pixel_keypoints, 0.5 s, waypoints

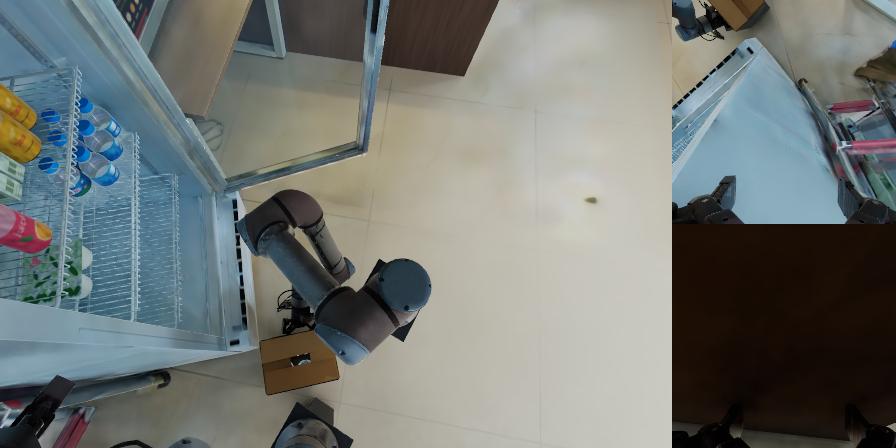R -150 474 1493, -6 93 37, -93 8 -35, 88. L -417 272 499, -42 9 90, -50 81 -31, 88. Camera 1630, 0 -35 -94

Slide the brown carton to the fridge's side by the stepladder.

R466638497477670497452678497
